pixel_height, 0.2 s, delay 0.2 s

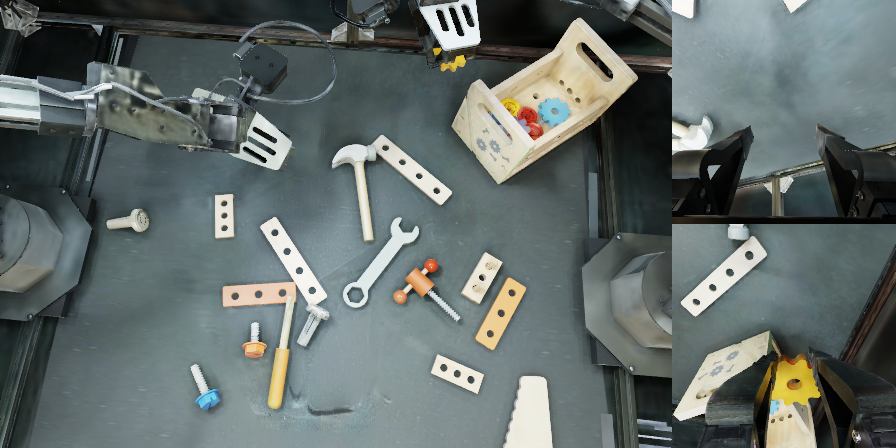R 129 546 407, -2 100 -4, -18 4 98, 23. L -116 644 331, 19 90 40, -86 -5 51, 60. Camera 711, 0 96 29, 100 0 0

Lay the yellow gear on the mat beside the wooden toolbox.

R411075113500500501489 L261137068500500500500
